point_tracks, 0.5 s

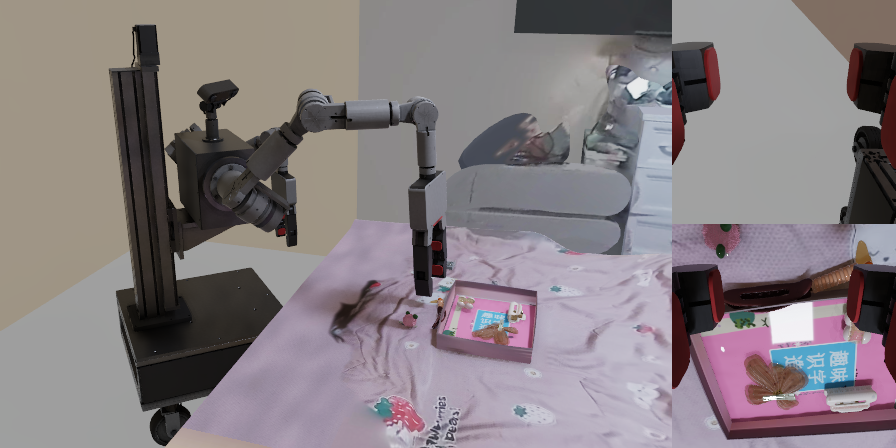R 256 153 1759, 8 94 32, 43 -32 84, 106. L -213 60 2806, 2 94 34, 38 30 -87, 106. Base. Head -52 38. Camera 859, 0 -94 -34
0: (430.0, 239.2, 1.721)
1: (424.1, 290.8, 1.706)
2: (438.8, 272.2, 1.812)
10: (284.8, 211.3, 2.765)
11: (290.9, 242.8, 2.751)
12: (281.6, 233.3, 2.861)
base: (0.000, 0.000, 0.000)
head: (-0.909, 0.662)

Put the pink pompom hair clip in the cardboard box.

0: (400.2, 247.3, 1.694)
1: (388.5, 298.8, 1.682)
2: (408.3, 280.9, 1.786)
base: (0.000, 0.000, -0.003)
head: (-0.907, 0.662)
